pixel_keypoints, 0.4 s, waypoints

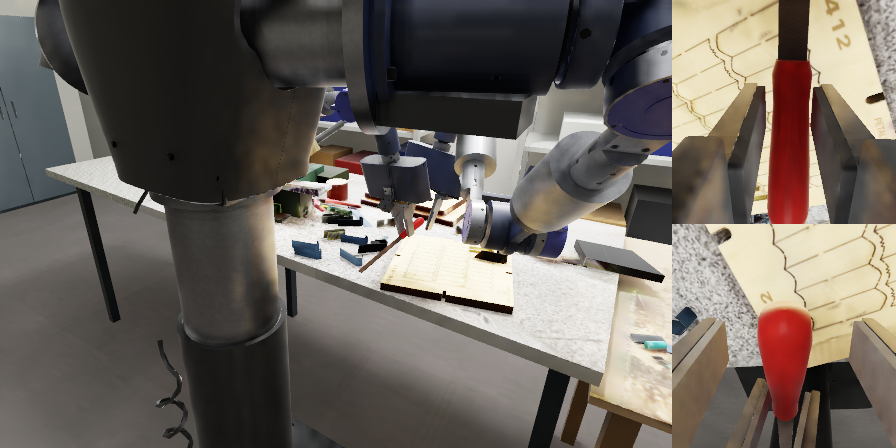R 193 -9 952, -22 92 32, 70 38 -60, 48. L 157 12 927, 25 87 43, -66 -17 73, 18. Camera 503, 1 -92 -39

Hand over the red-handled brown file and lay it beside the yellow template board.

R597424501572492498593506503 L560435498566506491574508505
